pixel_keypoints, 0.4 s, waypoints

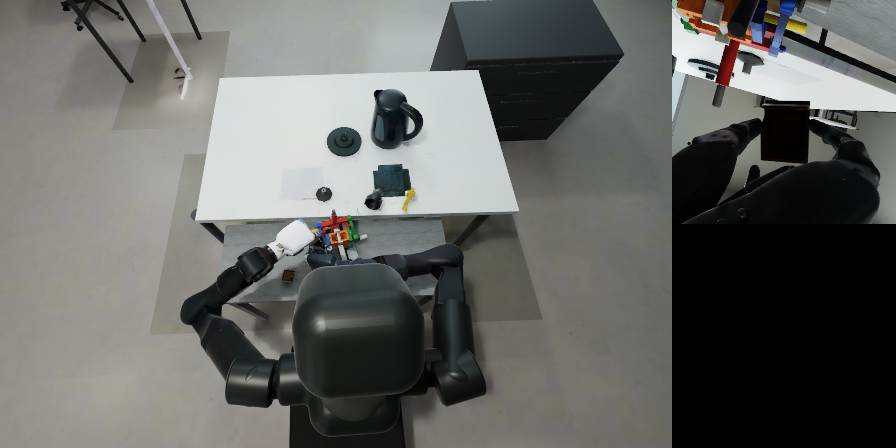R -61 78 1024, -23 -64 73, -90 43 9, 37, tips -1 95 168, -3 154 182, -10 98 117, -31 99 119, -48 100 120. L -86 62 987, 11 14 98, 82 -58 -1, 59, tips -8 103 160, -6 182 166, 8 110 110, 33 113 109, 41 114 111. Camera 1092, -2 -40 -92

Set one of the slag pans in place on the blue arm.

R489577502484533504479537501t500500500i500500500 L471520502488515504466538500t500500500i500499500
